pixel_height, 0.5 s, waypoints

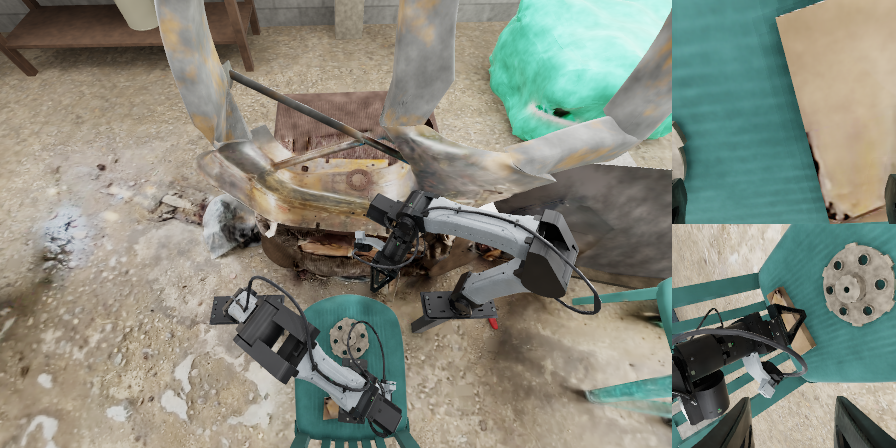R 98 706 195, -40 67 -62, 38 74 55, 41. L 36 908 -42, -2 100 1, -9 1 -100, 97. Camera 1362, -1 89 46, 100 1 0

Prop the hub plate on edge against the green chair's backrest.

R377284656500500500499 L351344492498585499501
